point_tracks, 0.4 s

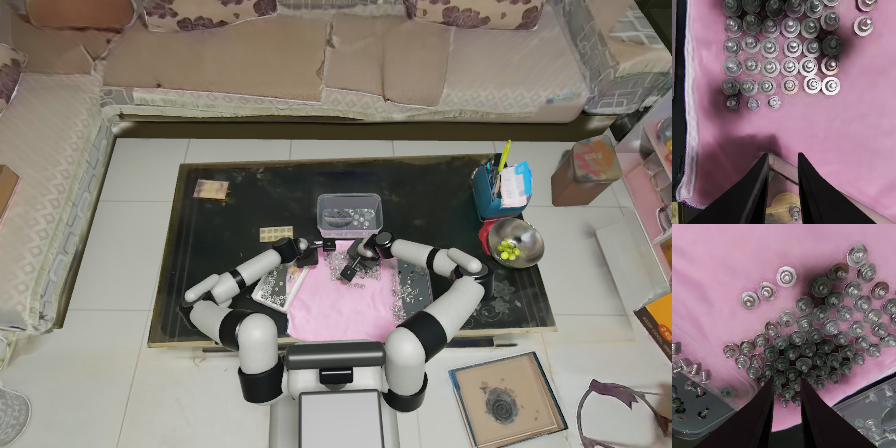R 91 135 1364, -2 46 89, -80 -54 26, 18. L -73 127 1385, 34 41 85, 11 88 -47, 20. Camera 1345, 1 -49 -87
0: (365.4, 249.1, 1.257)
1: (366.8, 266.1, 1.359)
2: (357.7, 259.8, 1.369)
10: (301.0, 248.0, 1.283)
11: (315.6, 265.6, 1.375)
12: (314.7, 255.1, 1.394)

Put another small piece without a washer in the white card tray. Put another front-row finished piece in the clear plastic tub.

0: (366.4, 262.7, 1.254)
1: (368.6, 279.0, 1.355)
2: (358.3, 273.6, 1.364)
10: (311.3, 246.3, 1.298)
11: (324.9, 264.5, 1.389)
12: (323.9, 253.9, 1.409)
